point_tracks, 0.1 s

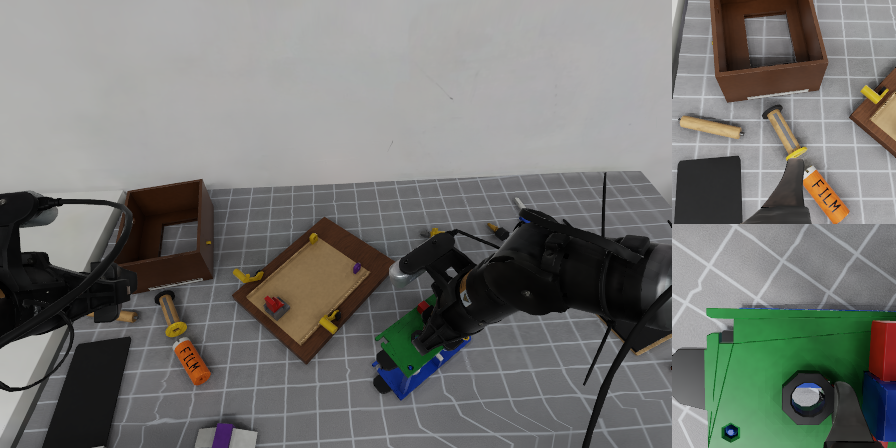R 144 137 513, -11 48 87, 80 -47 37, 30. L -256 64 399, 2 2 100, 100 -5 -2, 62. Camera 597, -3 -66 -75
0: (479.8, 296.9, 0.409)
1: (427.6, 334.7, 0.504)
2: (453.2, 314.0, 0.523)
10: (-11.7, 307.6, 0.279)
11: (133.5, 282.4, 0.398)
12: (57.9, 286.1, 0.400)

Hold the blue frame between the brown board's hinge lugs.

0: (479.9, 296.9, 0.409)
1: (435.5, 328.4, 0.510)
2: (445.7, 320.1, 0.517)
10: (-11.6, 307.6, 0.279)
11: (133.7, 282.4, 0.398)
12: (57.8, 286.2, 0.400)
